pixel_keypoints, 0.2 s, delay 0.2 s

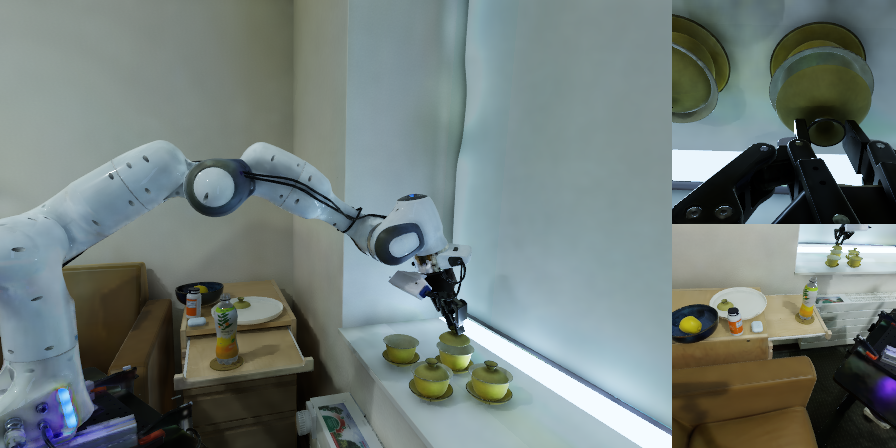R 293 251 974, 35 91 22, -29 -12 95, 28. Camera 558, -1 -99 -13

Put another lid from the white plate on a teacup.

R604602503621668517617662490
